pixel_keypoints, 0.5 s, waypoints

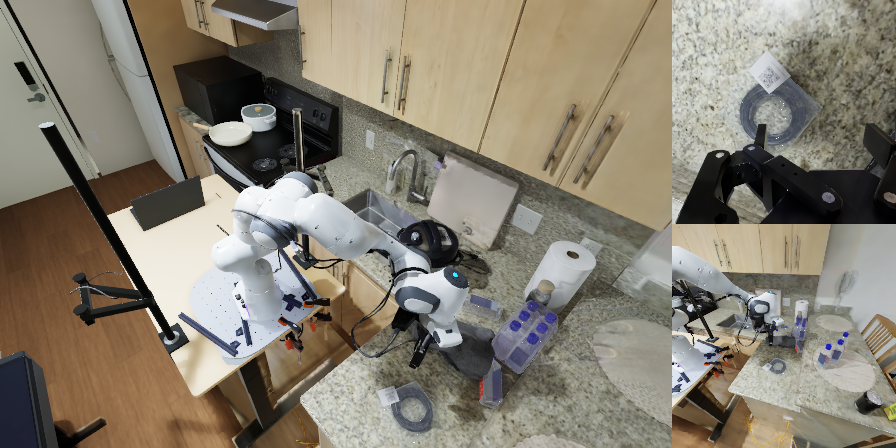R 247 404 1048, -17 80 58, 45 -46 77, 88. Camera 1353, 0 -75 -66

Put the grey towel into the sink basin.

R617626615605670640615631611
